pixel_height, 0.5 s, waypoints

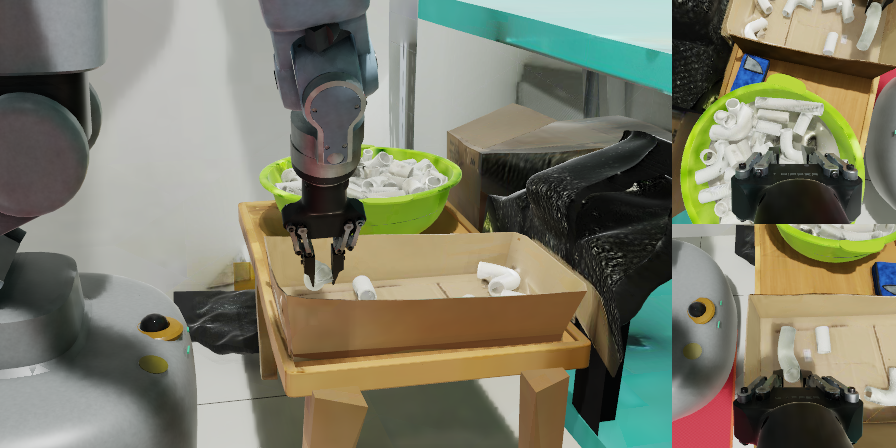R -16 408 962, -2 91 41, 99 -4 13, 22. L 19 324 1274, 17 97 -15, -91 10 -41, 31. Camera 477, 0 33 94, 100 0 0

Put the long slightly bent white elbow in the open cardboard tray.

R323294049500500500481 L349154138500500500501
